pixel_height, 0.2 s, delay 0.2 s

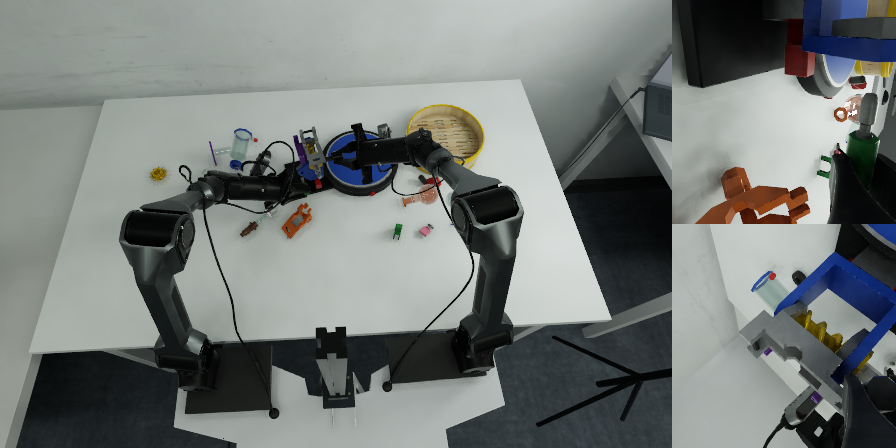R -6 783 598, -82 50 28, 20 71 -67, 16. L -94 831 529, 82 51 26, 49 -86 14, 13. Camera 924, -1 89 46, 100 1 0

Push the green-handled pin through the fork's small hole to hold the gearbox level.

R338157141500500500484 L305189091499500497487
